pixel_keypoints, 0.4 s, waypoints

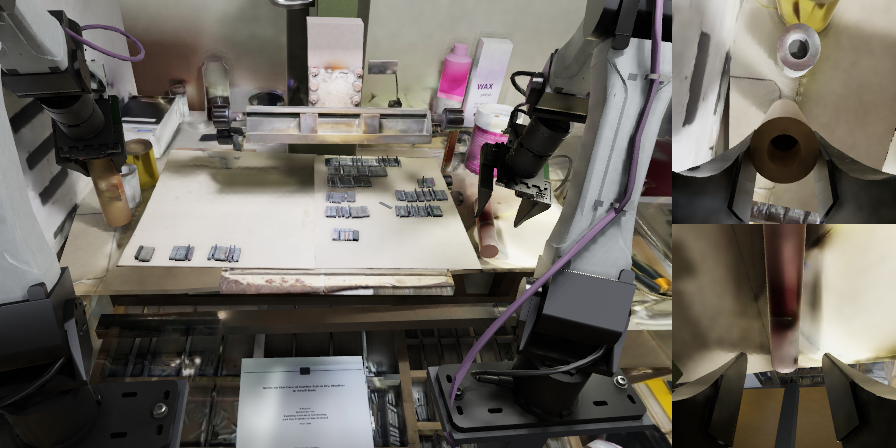R 282 -19 824, -14 54 83, 97 26 -1, 66. L -379 -95 766, -21 20 96, 96 -14 24, 43. Camera 544, 5 -79 -61

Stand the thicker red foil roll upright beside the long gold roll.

R693421498638479496682497495 L244368501274409494261410508
